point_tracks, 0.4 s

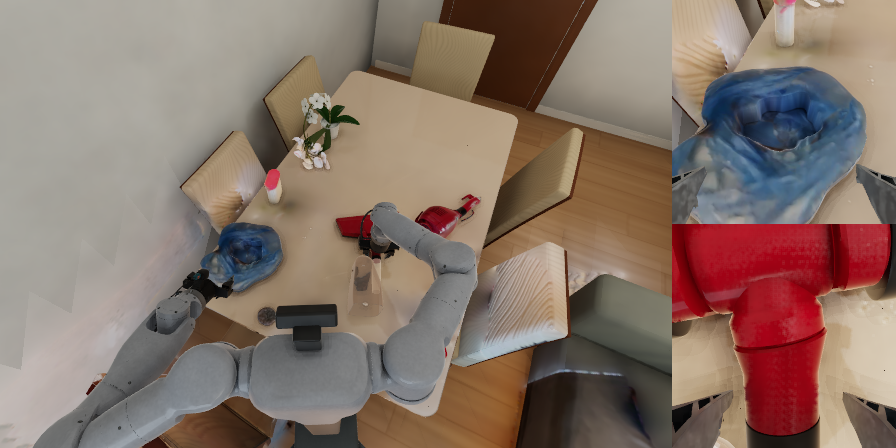R 153 123 1353, 0 55 84, 100 5 -4, 58. L -369 165 1151, 17 -34 93, 98 19 -11, 83. Camera 1236, 0 -54 -84
0: (380.0, 240.5, 1.253)
1: (366.5, 256.1, 1.355)
2: (387.3, 257.4, 1.352)
10: (201.0, 295.4, 1.040)
11: (235.5, 279.2, 1.146)
12: (205.2, 272.5, 1.157)

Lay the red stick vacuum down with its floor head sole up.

0: (379.7, 241.4, 1.258)
1: (371.9, 257.3, 1.359)
2: (381.3, 257.8, 1.358)
